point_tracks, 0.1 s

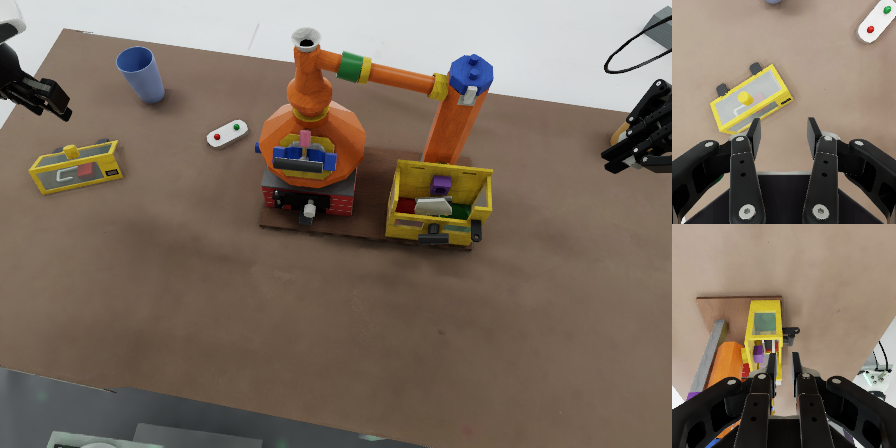R 367 -85 564, -42 42 80, -11 86 -51, 17. L -469 -186 708, 5 25 97, 96 24 -11, 48. Camera 763, 1 -46 -89
0: (720.1, 99.1, 0.468)
1: (612.9, 148.2, 0.574)
2: (619.1, 170.1, 0.555)
10: (-8.8, 66.6, 0.592)
11: (69.6, 115.2, 0.704)
12: (32.9, 106.3, 0.712)

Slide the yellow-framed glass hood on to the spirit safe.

0: (720.0, 99.0, 0.468)
1: (612.8, 148.0, 0.574)
2: (619.1, 170.1, 0.555)
10: (-12.1, 57.2, 0.620)
11: (62.4, 106.4, 0.732)
12: (24.1, 102.6, 0.736)
